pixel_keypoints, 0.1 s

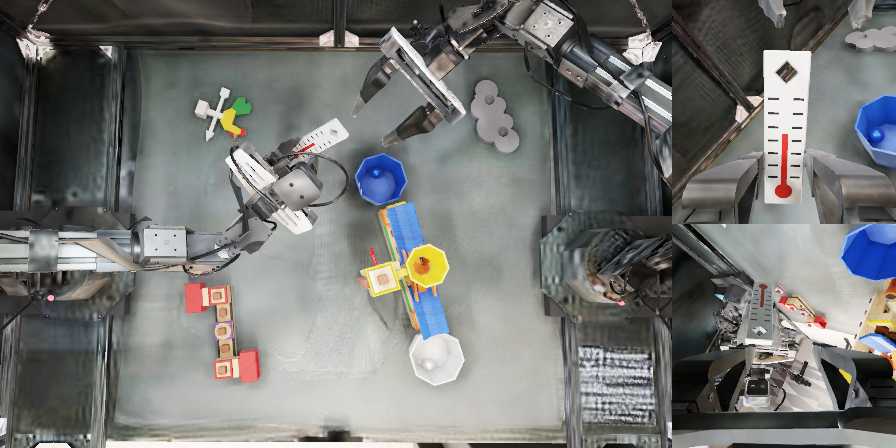R 54 -143 655, -70 55 45, 71 59 39, 55. L -50 -112 703, 47 -67 57, 63 71 32, 30. Camera 864, 1 -10 -100

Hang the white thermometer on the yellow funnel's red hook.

R598254505510303495544368491 L426467491480405486464377492
